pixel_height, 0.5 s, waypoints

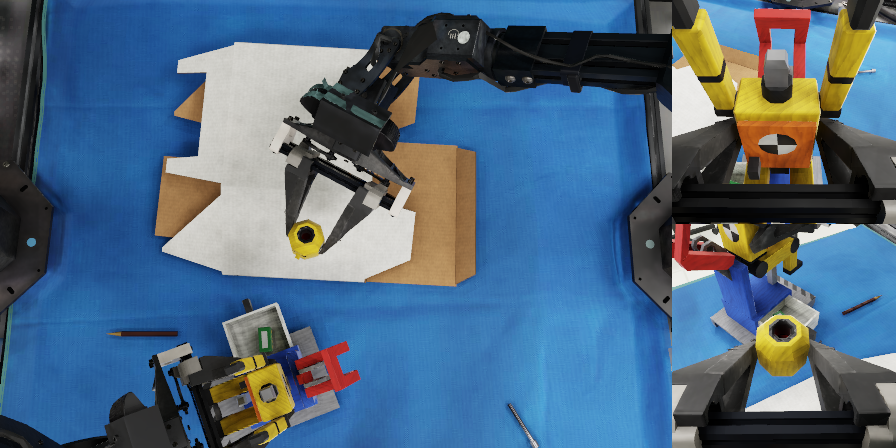R -12 628 122, -44 40 -81, -88 0 48, 35. L -50 623 -42, 90 27 35, 37 -1 -93, 48. Camera 789, 2 98 20, 100 -2 0

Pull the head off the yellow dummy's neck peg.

R311232161500500500465 L278387132502500501457
